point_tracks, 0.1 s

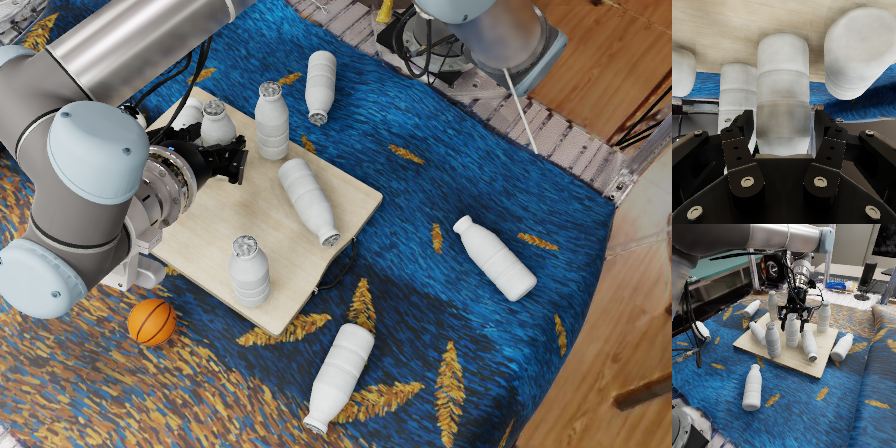R -169 -126 830, 25 -46 85, -95 -30 11, 61. Camera 765, 6 -50 -87
0: (179.1, 168.2, 0.728)
1: (245.1, 144.6, 0.826)
2: (193.1, 128.4, 0.835)

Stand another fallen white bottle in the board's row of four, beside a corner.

0: (171.7, 170.4, 0.708)
1: (240.2, 146.0, 0.806)
2: (187.0, 129.5, 0.815)
